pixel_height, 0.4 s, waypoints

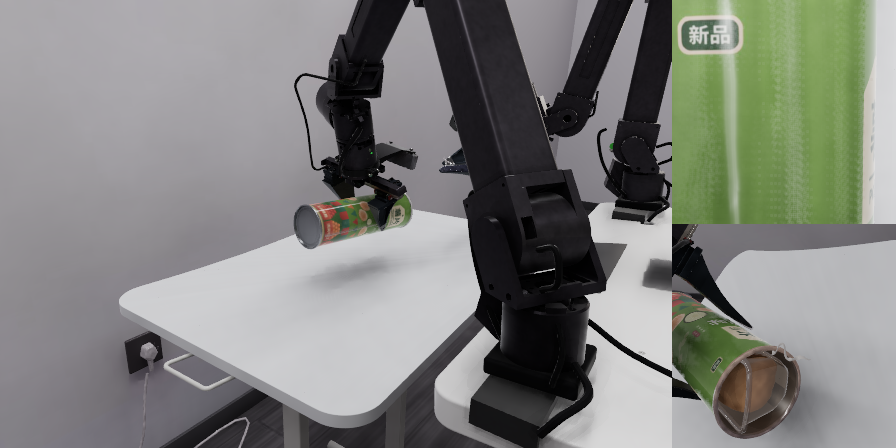R 204 167 876, -92 32 -21, 2 59 81, 23. L 49 231 772, 15 94 31, 63 14 -76, 69. Camera 326, 0 30 95, 100 0 0

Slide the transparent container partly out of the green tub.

R432184131476470502499 L368213101502501499488
